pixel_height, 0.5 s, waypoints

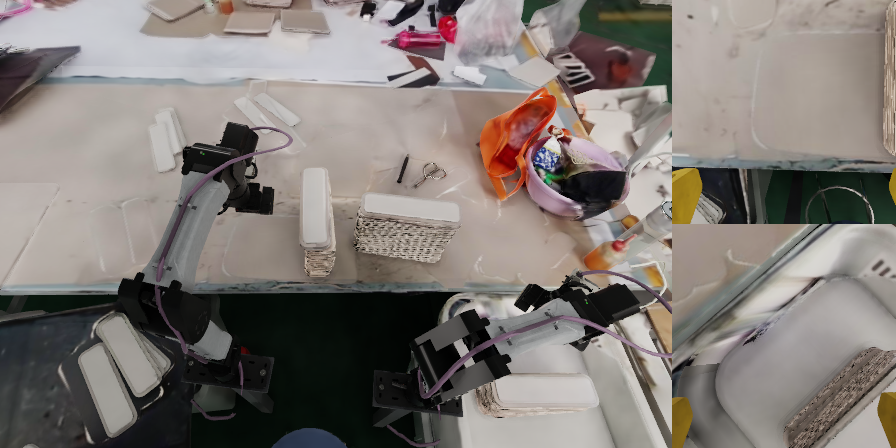R 502 763 273, 35 85 39, 77 -2 -64, 94. L -200 662 489, -10 93 35, 99 10 1, 94. Camera 923, 2 83 55, 100 -3 0

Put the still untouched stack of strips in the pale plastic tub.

R511255239507401505501 L199203293520509488501
